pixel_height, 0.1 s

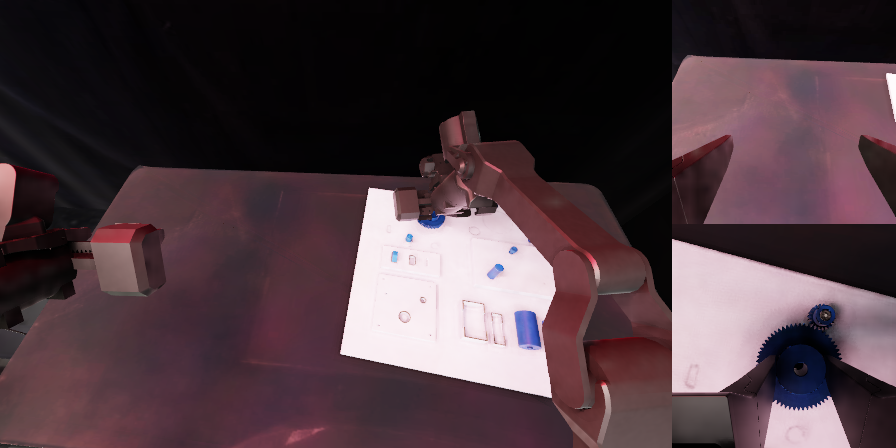R 190 499 365, -3 93 37, 100 0 7, 29. L -257 272 172, 4 66 75, 100 -1 -4, 86. Camera 545, -2 83 56, 100 3 0

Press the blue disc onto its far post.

R431213042500500500492 L118236273500500500500
